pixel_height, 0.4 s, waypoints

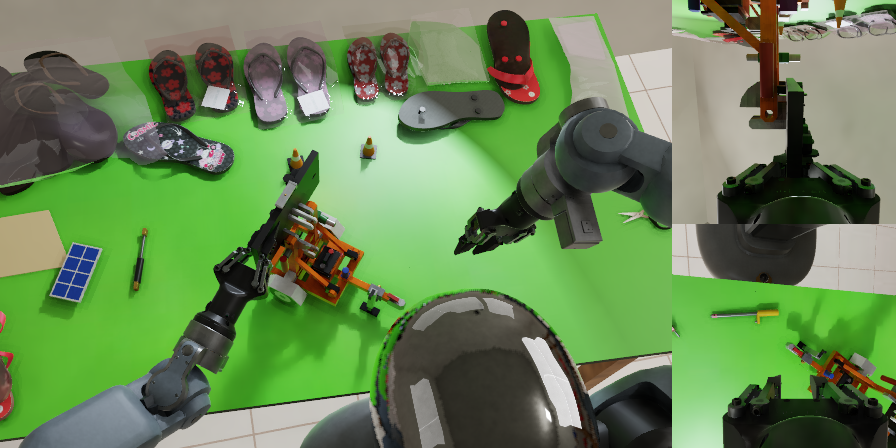R 201 944 420, -36 93 -1, -92 -35 -17, 31. L -100 972 476, 46 -13 88, -89 -1 46, 12. Camera 1206, 0 90 44, 100 0 0

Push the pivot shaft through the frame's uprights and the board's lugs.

R456276214510450492499 L273225234500500500488
